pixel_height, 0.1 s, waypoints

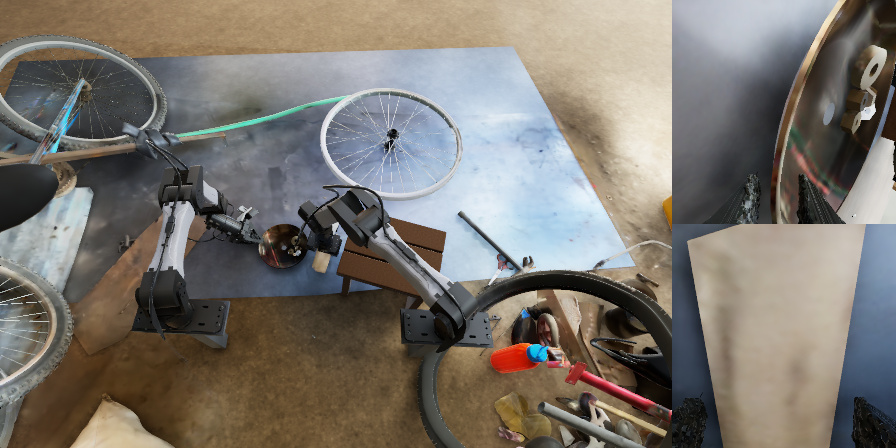R -16 1162 511, 0 100 -1, 96 -1 -27, 69. L -251 1154 545, 77 61 -17, 61 -79 -10, 21. Camera 1179, 2 88 47, 100 -2 0

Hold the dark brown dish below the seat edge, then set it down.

R324250023500500500501 L259240028502500498501
